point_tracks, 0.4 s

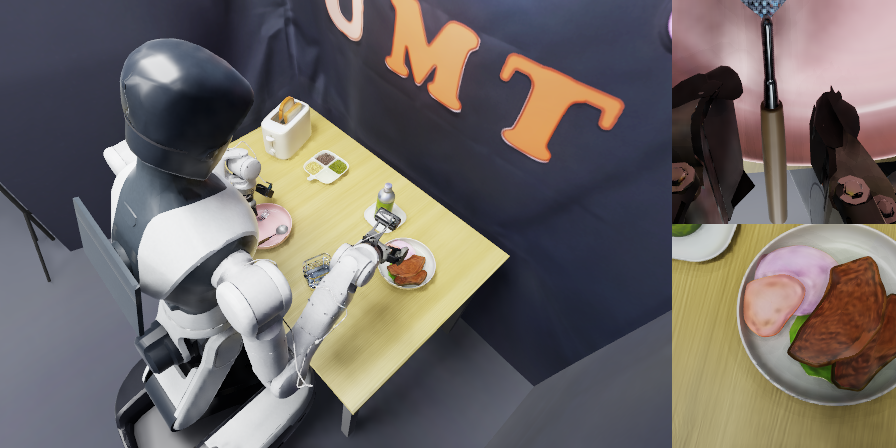R 162 58 1234, 49 -21 85, 80 51 -33, 120. L -326 -1 1496, -6 79 61, 78 42 -46, 26. Camera 1256, 0 -58 -81
0: (373.0, 253.7, 1.132)
1: (370.2, 231.3, 1.257)
2: (408.8, 255.2, 1.210)
10: (245.5, 196.9, 1.422)
11: (252.2, 226.3, 1.485)
12: (243.7, 221.1, 1.506)

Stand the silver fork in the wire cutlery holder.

10: (246.2, 197.2, 1.425)
11: (252.3, 226.7, 1.488)
12: (244.1, 221.6, 1.508)
